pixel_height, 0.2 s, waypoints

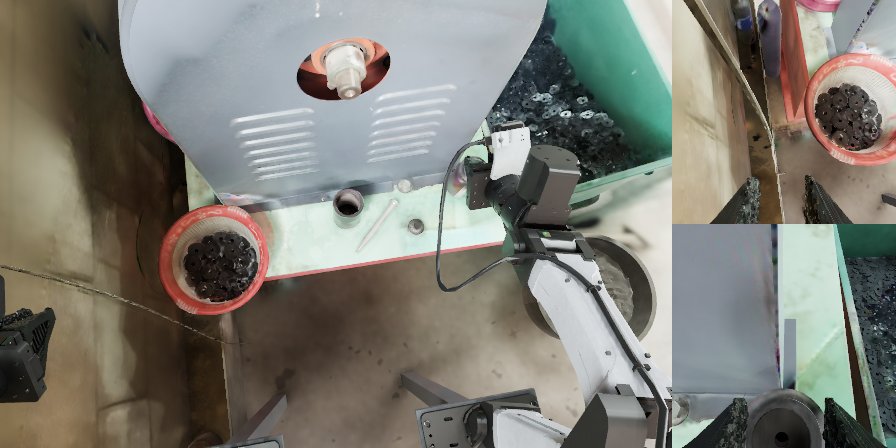R 243 677 285, -13 63 76, 99 0 17, 39. L -339 495 17, 0 77 63, 100 -1 2, 24. Camera 801, 0 97 25, 100 0 0

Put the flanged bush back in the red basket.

R478169110497499500499 L036320306500501501501
